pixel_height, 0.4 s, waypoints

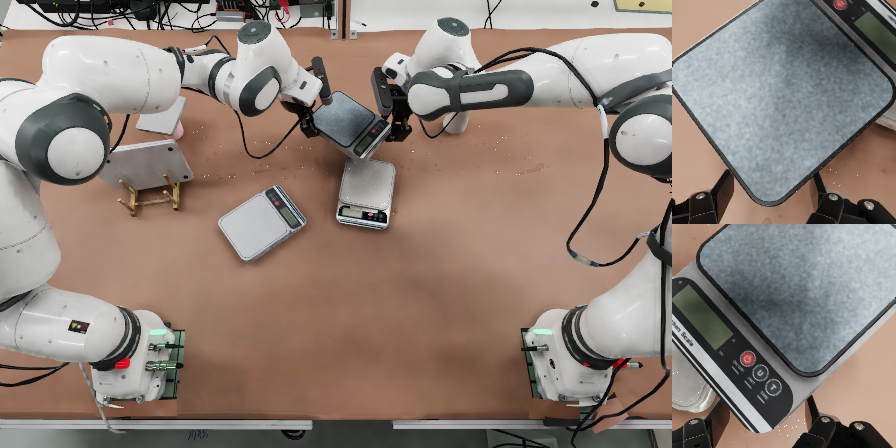R 141 949 647, -29 95 -5, -18 0 98, 65. L -63 931 653, 28 96 6, 21 0 -98, 65. Camera 1036, 0 93 36, 100 0 0

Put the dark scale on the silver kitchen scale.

R385136110500484508499 L334139123502487493500
